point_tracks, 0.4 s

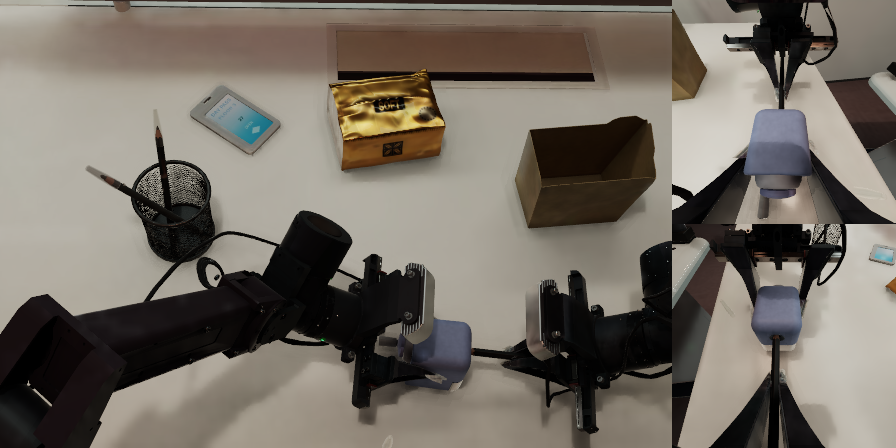R 195 147 863, -80 24 54, 10 -85 52, 6. L 97 136 864, 86 34 39, -10 85 -51, 57. Camera 866, 3 -50 -87
0: (625.0, 341.3, 0.797)
1: (515.1, 370.2, 0.856)
2: (514.6, 347.8, 0.869)
10: (330.8, 315.7, 0.817)
11: (423.2, 381.3, 0.844)
12: (426.5, 316.0, 0.883)

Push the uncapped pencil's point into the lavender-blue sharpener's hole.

0: (616.2, 341.0, 0.798)
1: (506.8, 366.4, 0.859)
2: (506.7, 349.2, 0.869)
10: (330.9, 316.3, 0.817)
11: (423.5, 376.8, 0.847)
12: (426.3, 321.3, 0.881)
